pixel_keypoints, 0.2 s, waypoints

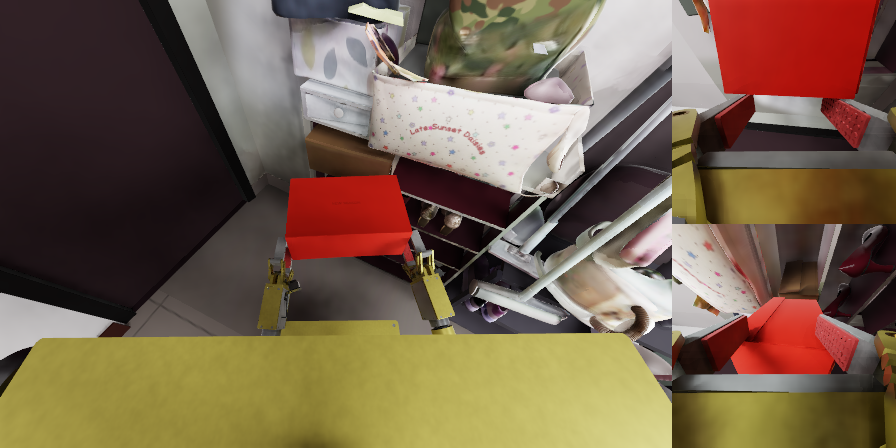R 193 39 608, -22 -90 39, -2 40 92, 72. L -130 55 598, 7 -92 39, 1 39 92, 73. Base. Camera 596, 0 -56 -83

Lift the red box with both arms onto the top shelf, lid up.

R585590497575514504565530492 L444602500455539495449523507 B500500510
